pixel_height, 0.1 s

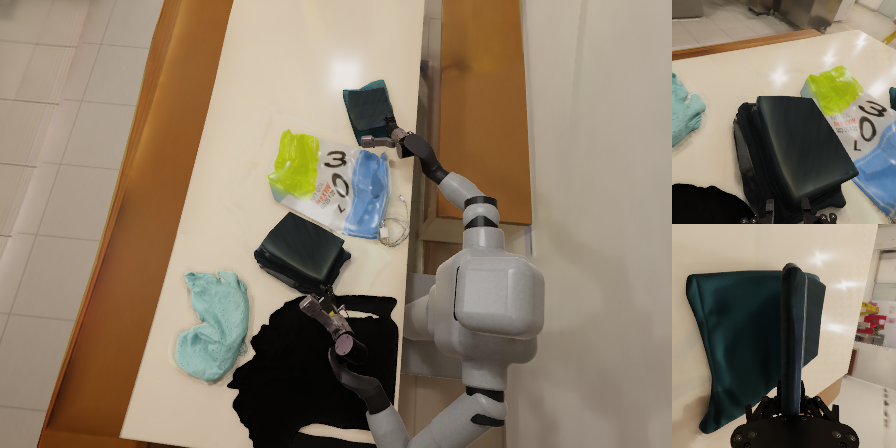R 209 1372 852, -23 57 79, -12 -82 56, 13. L -52 1259 141, -39 62 68, 71 -27 65, 32. Camera 1460, 0 96 29, 100 0 0

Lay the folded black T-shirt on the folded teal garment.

R386123079500499500487 L319293200500500500499
